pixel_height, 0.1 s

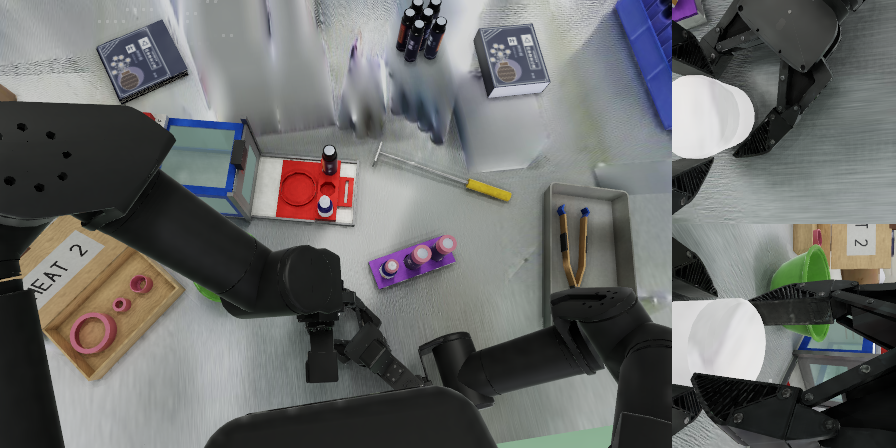R -29 812 59, -70 33 63, 67 -1 75, 72. L -23 769 52, 0 100 0, -100 0 -5, 73. Camera 830, 0 96 27, 100 0 0

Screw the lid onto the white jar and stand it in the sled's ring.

R322301018500500500495 L324303061500500500459
